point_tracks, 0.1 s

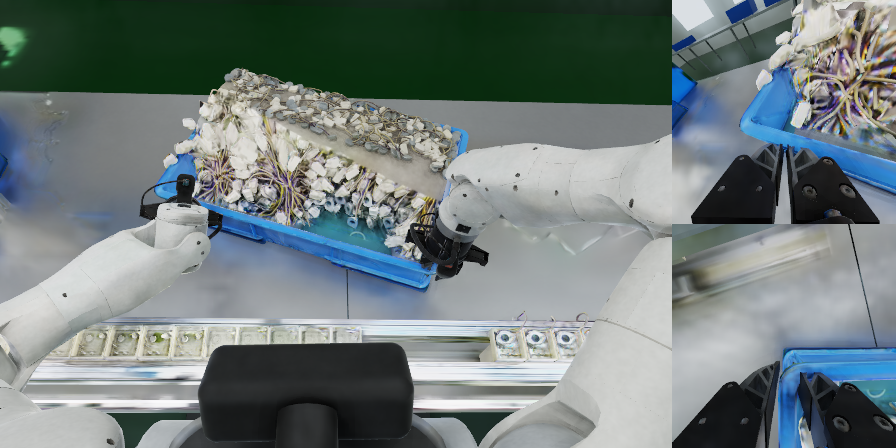R 191 91 878, -9 61 79, -95 -29 12, 15. L -319 -37 938, -28 -25 93, 94 11 32, 0. Camera 850, 3 -55 -84
0: (452.0, 234.3, 0.784)
1: (443.0, 273.6, 0.876)
2: (425.5, 268.2, 0.880)
10: (180.7, 220.1, 0.827)
11: (187.7, 206.8, 0.941)
12: (177.6, 205.6, 0.935)

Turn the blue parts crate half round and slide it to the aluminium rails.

0: (458.0, 240.8, 0.783)
1: (448.6, 281.3, 0.872)
2: (431.8, 275.9, 0.877)
10: (187.6, 212.4, 0.830)
11: (194.6, 199.6, 0.945)
12: (184.6, 198.2, 0.939)
